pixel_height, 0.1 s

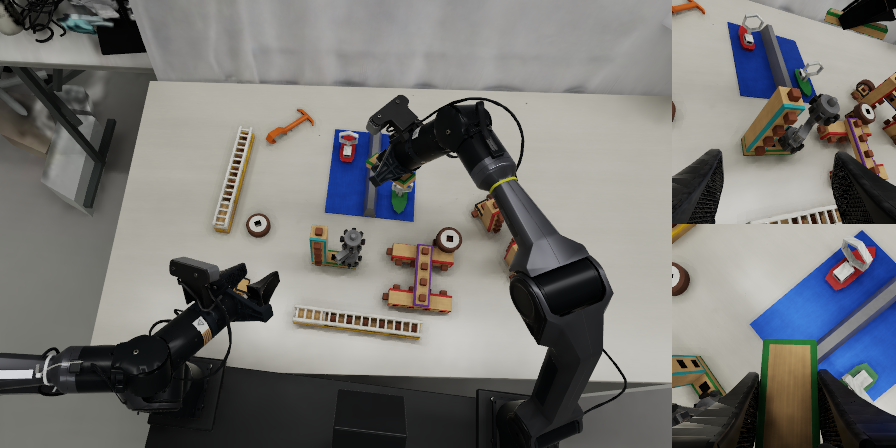R 103 742 441, -39 89 24, 69 11 72, 31. L -117 733 223, 52 48 70, 84 -42 -34, 62. Camera 950, 2 92 39, 100 -2 0

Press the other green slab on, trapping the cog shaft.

R371169227504484507469 L256275217500500500501
